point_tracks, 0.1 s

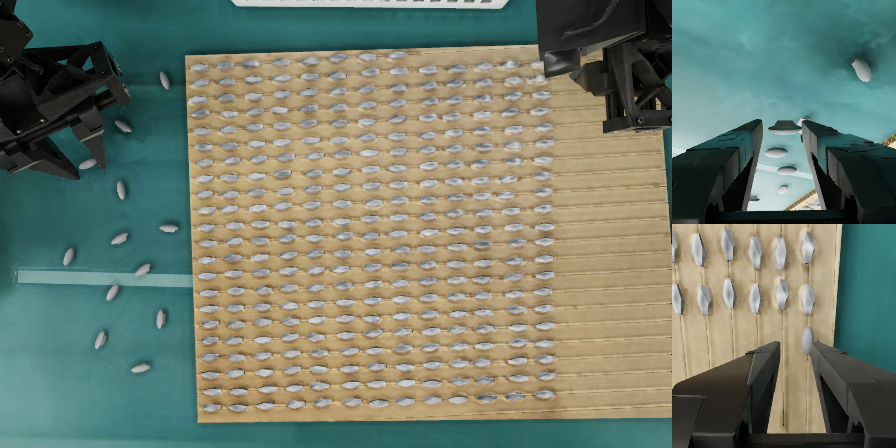R 221 -148 646, -24 3 97, -6 -100 1, 12. L -237 -62 665, 19 42 89, 90 -43 1, 17. Camera 686, -3 -5 -100
0: (672.5, 20.5, 0.529)
1: (581.5, 78.4, 0.645)
2: (579.4, 43.3, 0.646)
10: (5.7, 79.4, 0.559)
11: (100.6, 148.6, 0.666)
12: (64.1, 165.6, 0.665)

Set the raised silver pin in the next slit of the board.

0: (648.9, 72.6, 0.512)
1: (562.1, 112.8, 0.630)
2: (558.8, 75.2, 0.627)
10: (43.1, 88.8, 0.547)
11: (131.0, 159.7, 0.654)
12: (97.7, 174.9, 0.653)
